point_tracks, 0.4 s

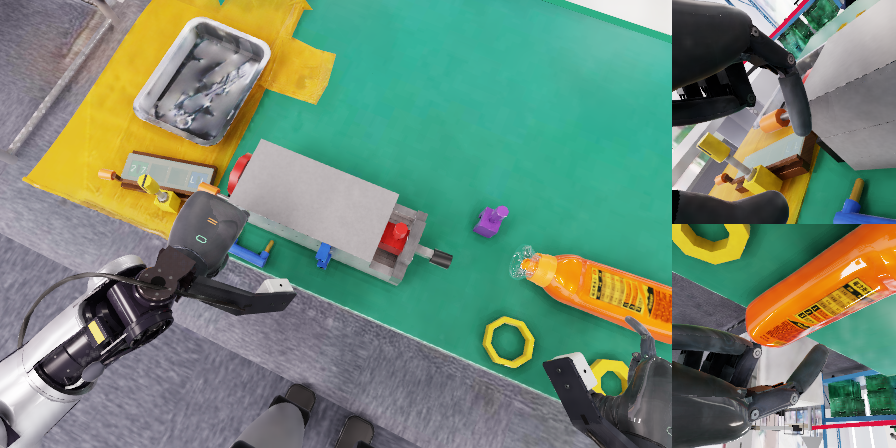R 389 181 624, -1 -38 93, 68 -68 -27, 98, tips 44 67 148, 60 164 151, 32 95 72, 10 104 72, -13 111 70. L -167 27 682, -18 5 98, -41 91 -12, 38, tips 42 -125 111, 45 -134 150, 18 -97 70, -3 -104 71, -18 -108 68. Camera 759, 0 -28 -96
0: (662.5, 413.3, 0.513)
1: (570.1, 372.2, 0.640)
2: (639.5, 323.5, 0.608)
3: (0.044, 0.067, 0.148)
4: (0.060, 0.164, 0.151)
5: (0.032, 0.095, 0.072)
6: (0.010, 0.104, 0.072)
7: (-0.013, 0.111, 0.070)
10: (224.4, 239.5, 0.564)
11: (222.4, 257.5, 0.678)
12: (238.4, 224.2, 0.685)
13: (0.042, -0.125, 0.111)
14: (0.045, -0.134, 0.150)
15: (0.018, -0.097, 0.070)
16: (-0.003, -0.104, 0.071)
17: (-0.018, -0.108, 0.068)

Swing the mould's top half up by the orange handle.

10: (166.8, 163.3, 0.537)
11: (186.3, 209.9, 0.648)
12: (207.3, 169.0, 0.661)
13: (0.043, -0.121, 0.117)
14: (0.045, -0.138, 0.151)
